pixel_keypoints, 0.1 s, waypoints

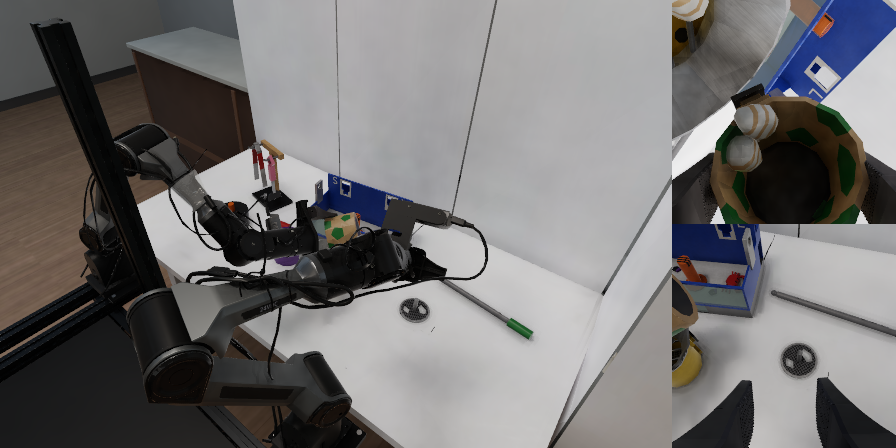R 113 63 741, 29 9 95, 92 25 -30, 38. L -3 24 930, 75 -11 65, -21 -98 7, 78. Camera 764, 0 -78 -63

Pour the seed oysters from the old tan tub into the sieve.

R554552500548546501582561499 L454529498492499505502534498
